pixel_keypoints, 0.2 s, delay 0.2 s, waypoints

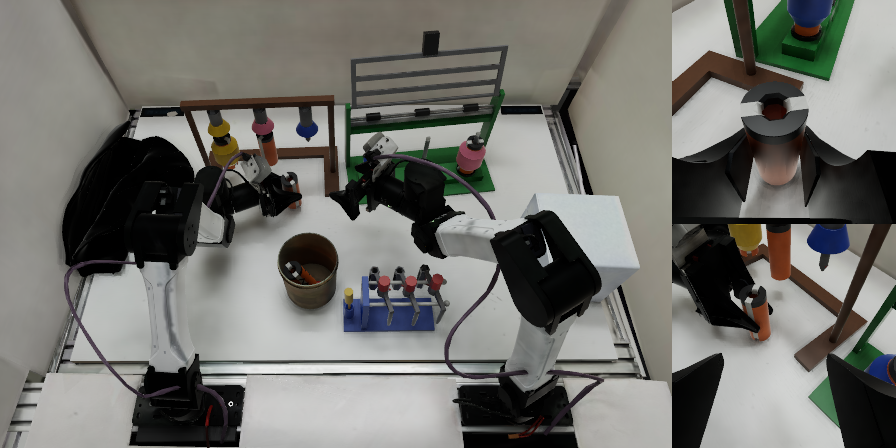R 23 -89 983, -79 -46 42, 61 -68 40, 84. L -99 -82 1103, 90 -36 24, 43 76 -49, 37. Camera 954, -2 -52 -85

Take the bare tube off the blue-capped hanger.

R559473499496460500526412500 L407472505458450514455441497
